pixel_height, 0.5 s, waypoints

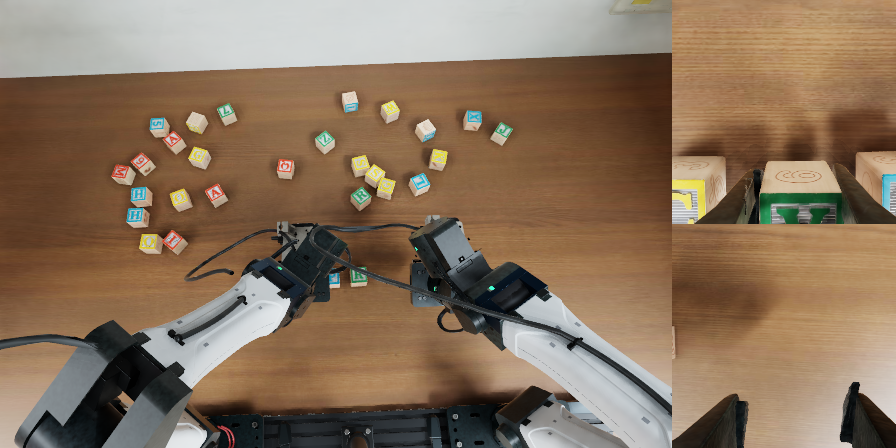R 155 701 176, -7 93 36, 100 5 5, 43. L -62 764 190, -1 94 34, 100 -1 5, 29. Camera 793, -1 93 36, 100 1 0

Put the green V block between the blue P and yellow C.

R431276093500499501501 L304278019498499503489
